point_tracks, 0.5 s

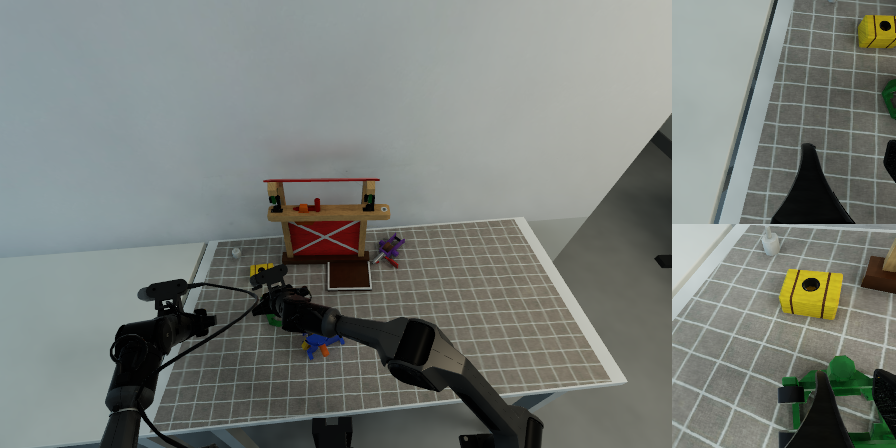R -159 189 920, -30 -1 96, 91 -32 28, 28. L -322 218 757, -10 18 98, 98 -16 13, 51. Camera 889, 0 -67 -75
0: (283.2, 304.7, 0.805)
1: (268.0, 297.7, 0.913)
2: (284.9, 291.0, 0.927)
10: (169.4, 329.4, 0.639)
11: (206.3, 319.7, 0.761)
12: (173.1, 325.9, 0.752)

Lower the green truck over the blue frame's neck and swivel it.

0: (281.7, 300.8, 0.821)
1: (266.7, 294.3, 0.928)
2: (283.4, 287.7, 0.942)
